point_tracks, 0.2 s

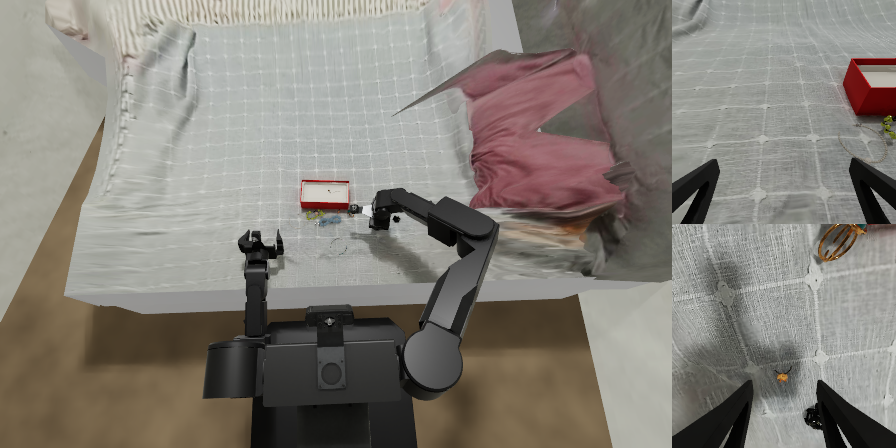R 150 -6 1285, -2 37 93, 13 -92 37, 49. L -252 31 1238, -2 -74 67, 100 -1 2, 99. Camera 1235, 1 -38 -93
0: (382.3, 208.8, 1.174)
1: (376.6, 231.2, 1.272)
2: (378.3, 213.6, 1.298)
10: (259.3, 260.9, 1.158)
11: (280.7, 232.7, 1.239)
12: (246.4, 233.0, 1.237)

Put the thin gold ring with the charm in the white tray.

0: (383.6, 210.1, 1.177)
1: (378.3, 232.8, 1.275)
2: (379.9, 215.0, 1.302)
10: (258.8, 261.3, 1.158)
11: (280.2, 233.1, 1.240)
12: (245.9, 233.4, 1.238)
